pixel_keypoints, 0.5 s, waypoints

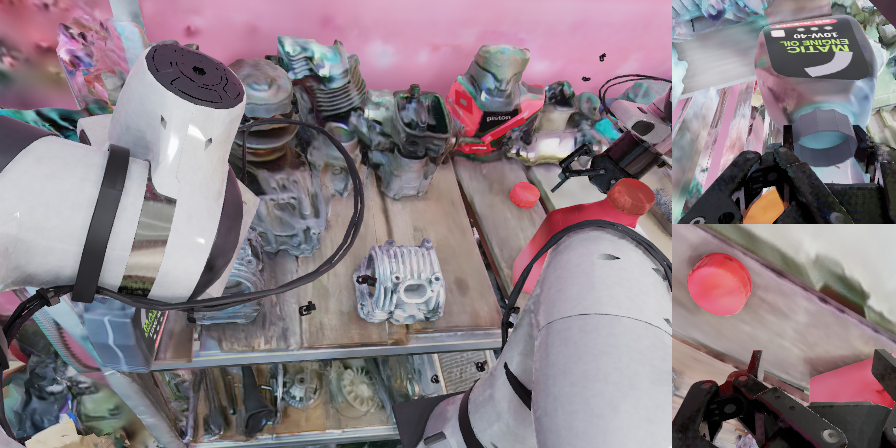R 442 -28 890, -49 66 57, 58 74 -35, 87. L -271 57 570, -51 47 72, -17 76 -62, 50. Camera 698, 10 -62 -78

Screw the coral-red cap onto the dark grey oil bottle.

R735368536680413560727464554 L298485474272574501283544457
